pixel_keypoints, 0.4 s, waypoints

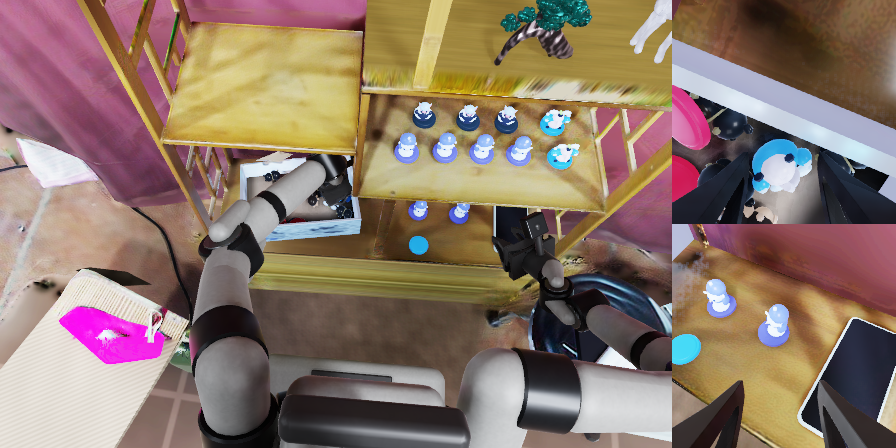R 362 27 1101, -37 -49 79, 90 -39 18, 47. L 1 -71 1237, 17 34 92, 49 79 -38, 43. Camera 1135, 1 -41 -91

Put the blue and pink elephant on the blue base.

R707565500654529500682509501 L492428509508476507493442509
